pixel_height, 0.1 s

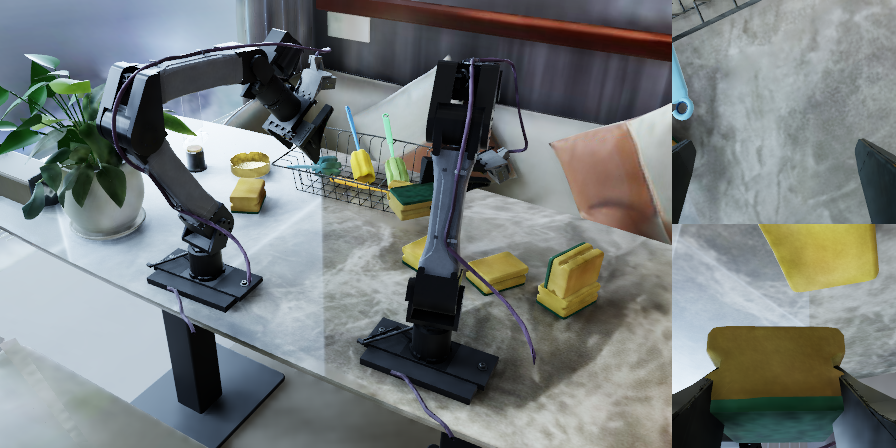R 182 624 1124, -24 97 -6, 35 3 -93, 50. L -70 570 1237, 50 76 41, 63 0 -78, 87. Camera 757, 0 52 85, 100 0 0

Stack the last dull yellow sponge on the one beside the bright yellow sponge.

R441207115497485499493 L284151171492473507501
